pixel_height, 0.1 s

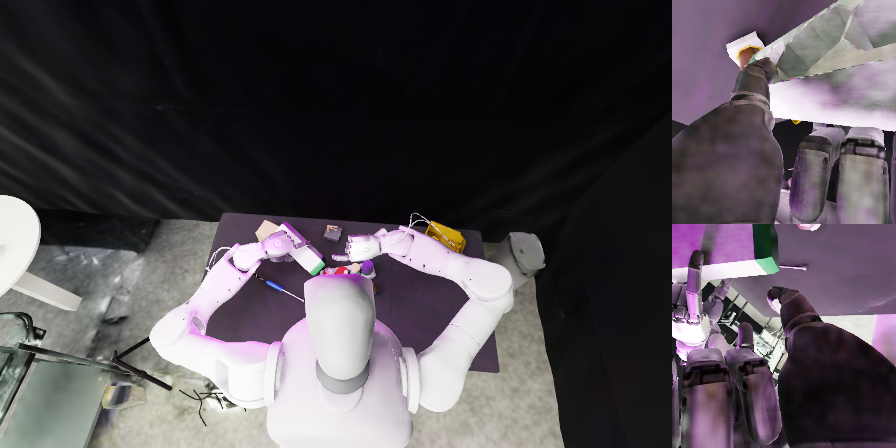R 5 1110 506, -62 74 26, 78 61 12, 34, tips -46 -74 199, -44 -117 199, -25 -78 97, -4 -80 91, 14 -84 82. L -161 1188 566, 34 88 33, 69 -47 55, 65, tips -50 67 196, -52 148 195, -22 83 95, -3 85 90, 15 90 78. Camera 1357, -1 87 50, 100 1 0

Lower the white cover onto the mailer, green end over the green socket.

R341256247500500500503t500499500i500500500r500500500l500500500 L297251169501500499486
